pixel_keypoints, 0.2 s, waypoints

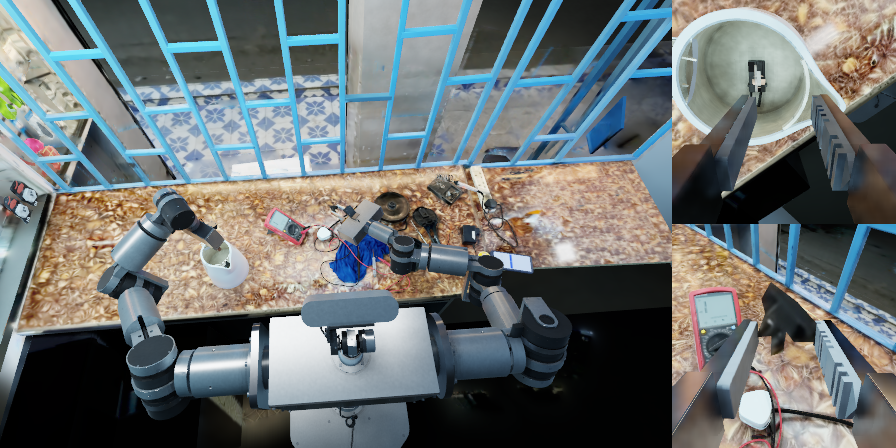R 4 -48 1274, -68 -36 63, 64 -71 29, 27. L -402 74 1215, 15 48 86, 84 39 -37, 27. Camera 1332, -2 -47 -88

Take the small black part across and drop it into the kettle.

R512525474479520462482505458 L362508500386538498374528501
